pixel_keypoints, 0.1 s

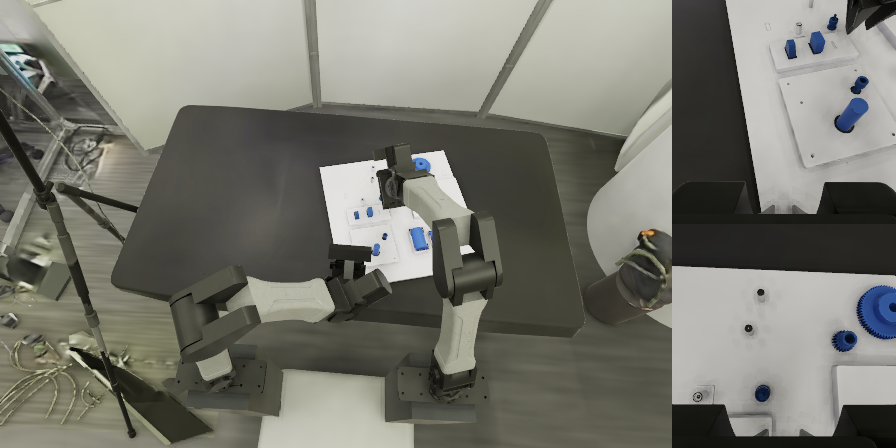R 156 -54 1048, -3 -7 100, 98 -18 2, 27. L 31 146 959, 7 -33 94, 100 7 -5, 15. Camera 934, 0 -47 -88

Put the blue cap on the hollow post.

R561465495542462493556458496 L508627509515593510504591510
